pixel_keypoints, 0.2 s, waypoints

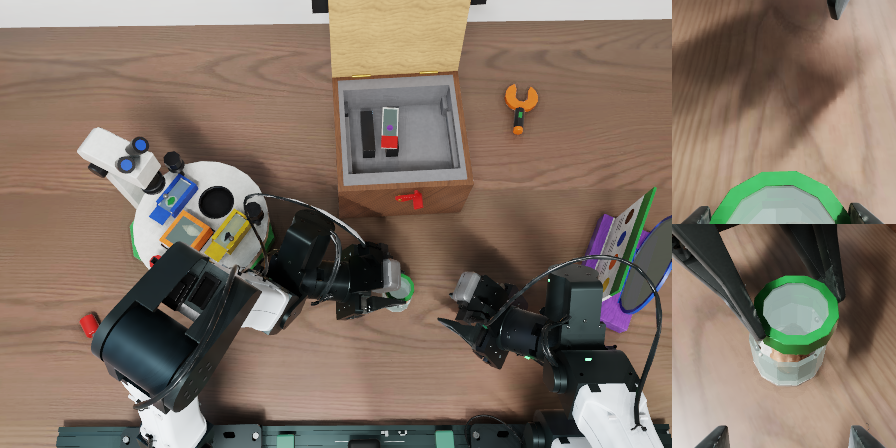R 167 124 828, -71 -16 69, 48 -83 29, 38. L 93 97 877, 91 13 39, 1 94 -34, 44. Camera 914, -2 -35 -94

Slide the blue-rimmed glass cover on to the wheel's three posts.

R693665500607655500623602500 L487592506558631508556577507
